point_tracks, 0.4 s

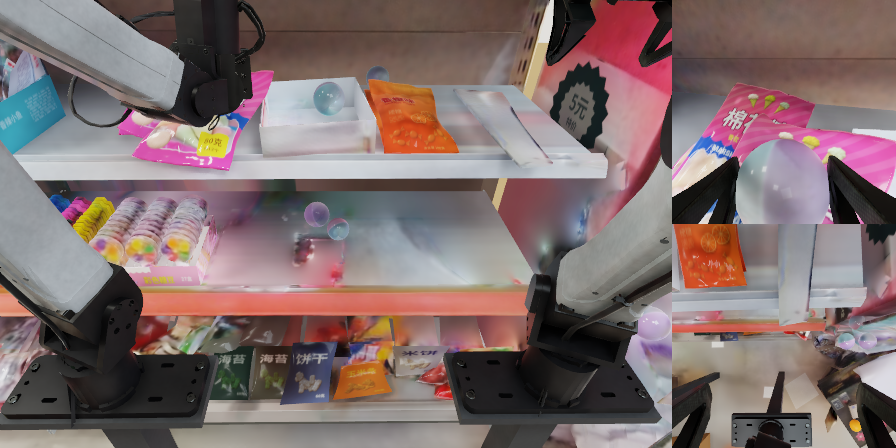R 278 -180 418, -2 42 91, 100 2 2, 98. L -197 -245 630, -31 -46 83, 95 -14 28, 59. Camera 598, 1 -80 -60
0: (699.3, -74.7, 0.309)
1: (546.1, 49.9, 0.417)
2: (658.0, 52.8, 0.419)
10: (215.8, 80.9, 0.530)
11: (236.8, 67.8, 0.641)
12: (184.5, 69.2, 0.619)

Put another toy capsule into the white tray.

0: (699.4, -74.8, 0.309)
1: (546.1, 49.7, 0.417)
2: (658.0, 52.6, 0.419)
10: (255.3, 65.9, 0.529)
11: (268.3, 54.7, 0.639)
12: (220.4, 56.4, 0.619)
